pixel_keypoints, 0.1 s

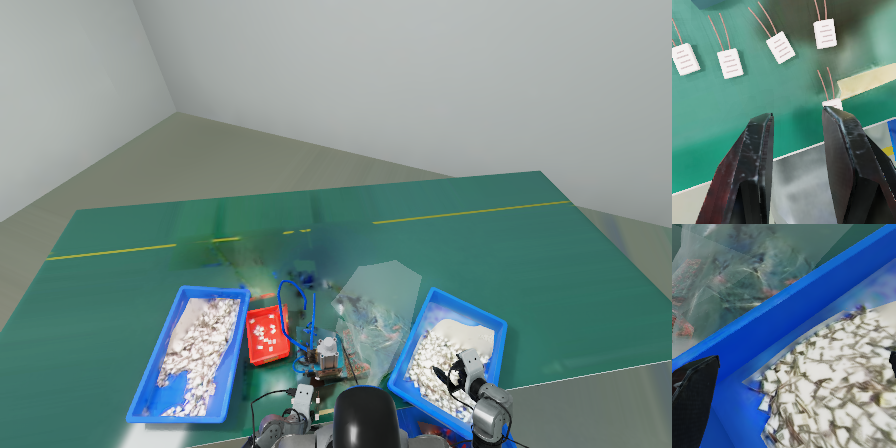R 325 405 853, -37 -14 92, 92 -21 34, 82. L -86 583 896, 15 36 92, 98 6 -18, 20. Camera 1094, 2 -67 -74

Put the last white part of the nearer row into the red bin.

L465802497482788496467783498
